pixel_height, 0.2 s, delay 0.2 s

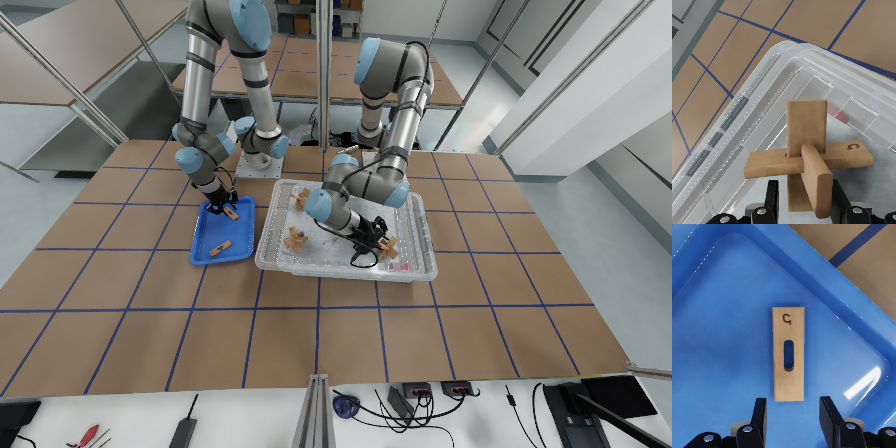R -445 755 485, 1 100 0, 63 -1 77, 42. L 200 599 274, 73 69 -2, -56 58 -60, 39. Camera 819, 5 87 50, 100 -6 0

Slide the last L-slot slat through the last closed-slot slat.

R230211064500500500501 L379241228501500500499
